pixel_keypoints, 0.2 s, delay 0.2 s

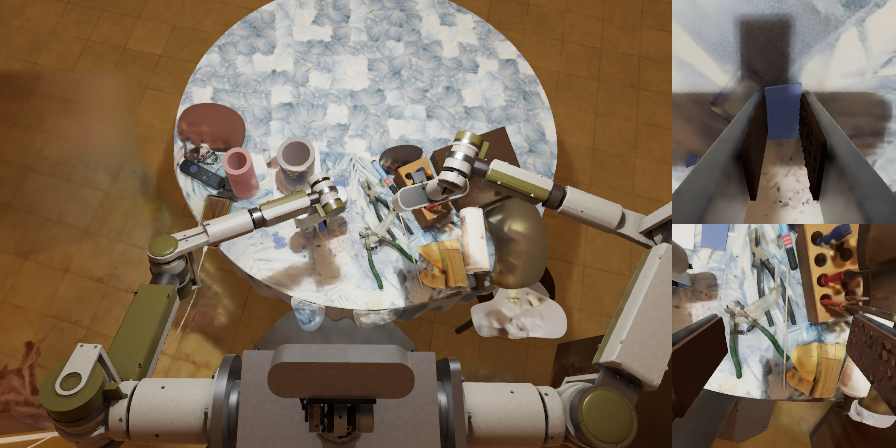R 193 -54 1191, -6 8 100, 96 -26 8, 76. L -44 0 1423, -1 34 94, 92 -37 15, 19. Camera 1358, 1 -33 -94

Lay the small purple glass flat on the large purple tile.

R568480564559500560579492550 L492439492500457493491465495
